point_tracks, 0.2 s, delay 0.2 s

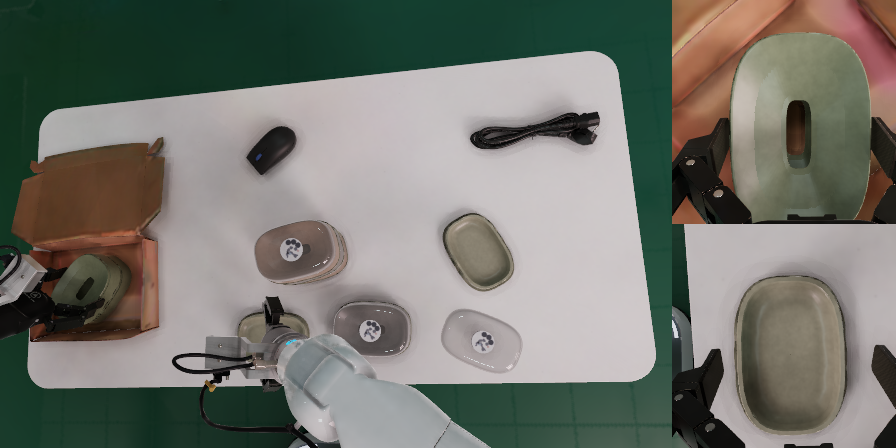R -132 210 858, -31 12 94, 1 -99 13, 103. L -486 121 914, 36 -18 92, 80 56 -20, 96. Camera 894, -16 -13 -98
0: (276.3, 347.3, 0.745)
1: (263.1, 373.7, 0.850)
2: (264.8, 304.9, 0.866)
10: (27.1, 307.5, 0.805)
11: (107.3, 304.0, 0.903)
12: (65.7, 268.7, 0.926)

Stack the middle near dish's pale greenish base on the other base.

0: (279.3, 348.2, 0.768)
1: (265.9, 374.5, 0.872)
2: (267.7, 307.2, 0.889)
10: (28.5, 308.0, 0.809)
11: (105.6, 302.3, 0.909)
12: (69.0, 271.3, 0.929)
